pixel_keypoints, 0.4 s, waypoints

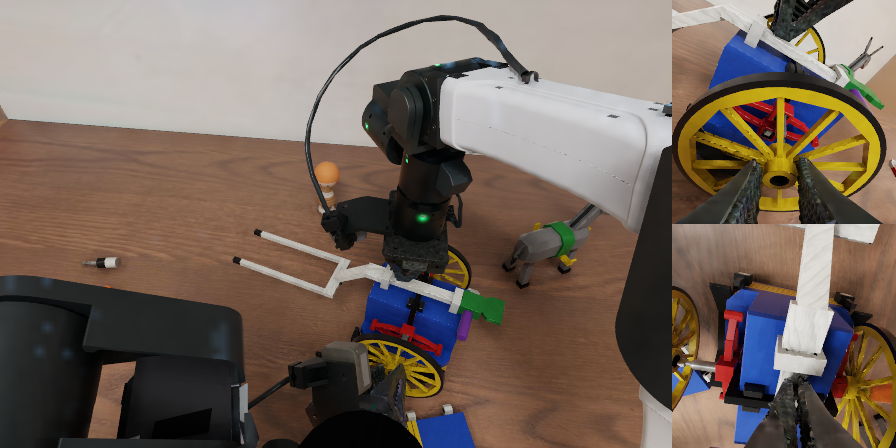R 87 60 557, -3 70 72, 13 -71 69, 0. L 60 176 510, 49 -45 75, 80 -10 -58, 19. Camera 567, 3 -70 -71

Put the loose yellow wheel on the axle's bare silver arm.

R585487510572600503572582503 L505851503562722514546720494
